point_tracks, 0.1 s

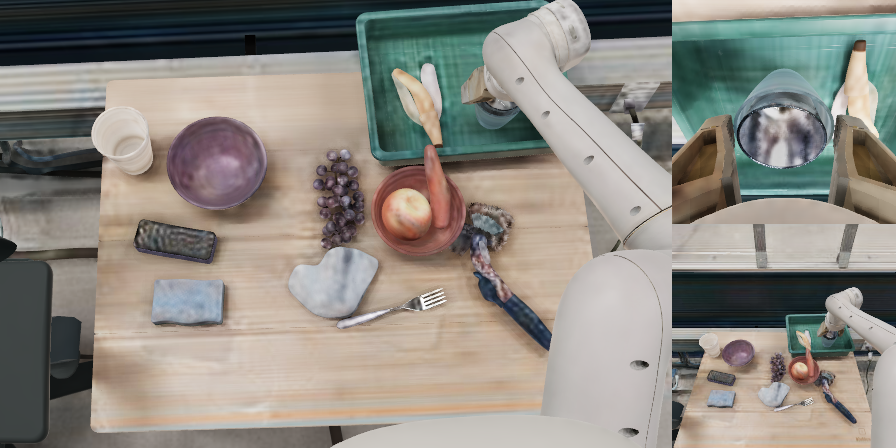R 256 -204 1343, -1 7 100, -100 5 -1, 91. Camera 1322, 0 -31 -95
0: (515.7, 75.2, 1.223)
1: (534.2, 92.3, 1.343)
2: (464.0, 95.9, 1.342)

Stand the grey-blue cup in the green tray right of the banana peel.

0: (514.2, 80.0, 1.235)
1: (523.2, 97.3, 1.355)
2: (472.1, 99.9, 1.354)
